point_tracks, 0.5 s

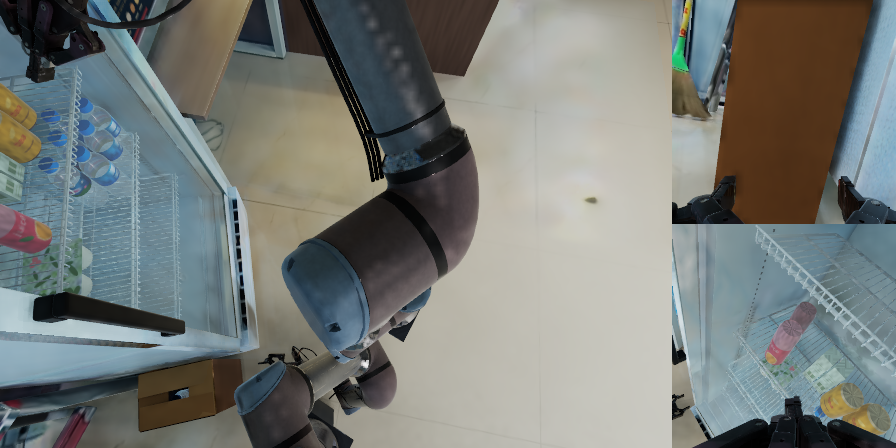R -358 -187 437, -55 61 57, -80 -59 -15, 0. L -292 579 1371, -98 15 14, -12 -97 20, 88. Camera 1630, 0 -35 -94
0: (50.5, -29.8, 0.368)
1: (48.5, 75.4, 0.438)
2: (33.2, 64.6, 0.435)
10: (289.7, 372.9, 1.354)
11: (258.3, 361.0, 1.382)
12: (260.6, 390.8, 1.361)

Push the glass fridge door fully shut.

0: (46.3, -29.2, 0.368)
1: (45.0, 76.0, 0.438)
2: (29.6, 65.1, 0.435)
